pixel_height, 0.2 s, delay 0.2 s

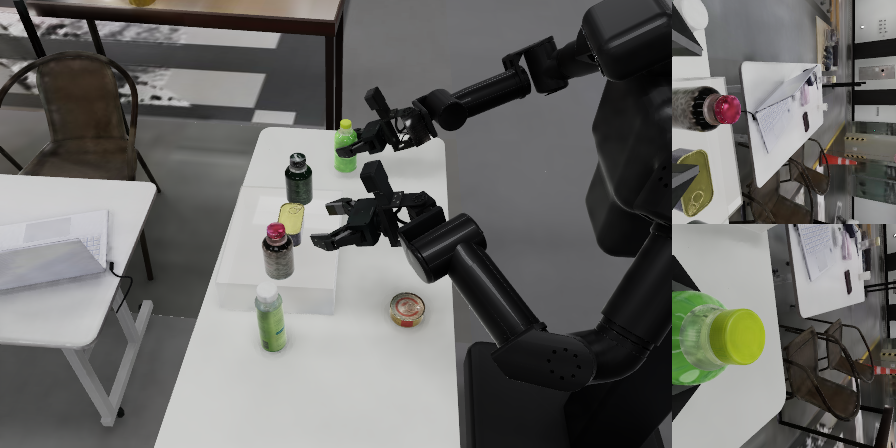R 23 943 1262, -84 48 25, 29 0 96, 59. L -29 791 800, -90 34 28, 30 0 96, 84. Camera 1050, 0 70 71, 100 0 0

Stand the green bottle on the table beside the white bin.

R343144112500500501460 L320224260500500500501
